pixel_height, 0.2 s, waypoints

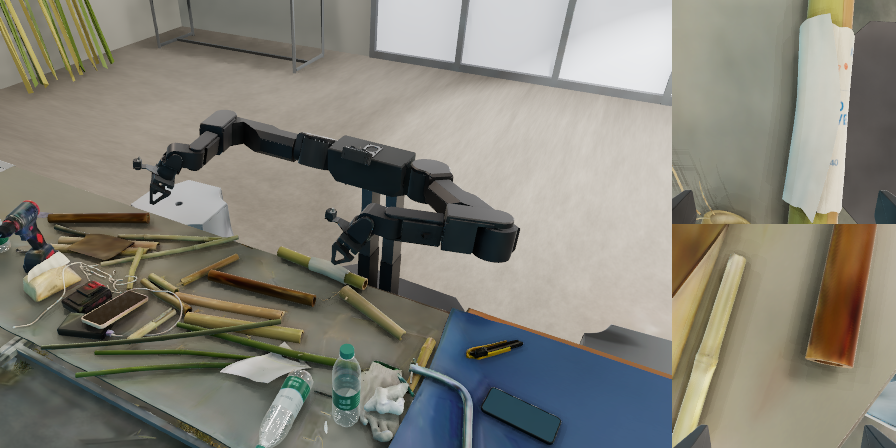R -595 934 1528, -54 84 -9, -20 -2 98, 61. L 14 944 1230, -47 86 20, 44 3 90, 73. Base. Camera 1059, 0 56 83, 100 0 0

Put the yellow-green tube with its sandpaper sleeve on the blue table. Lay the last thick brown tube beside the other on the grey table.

R152195125499507500501 L339256103502503499501 B500500500
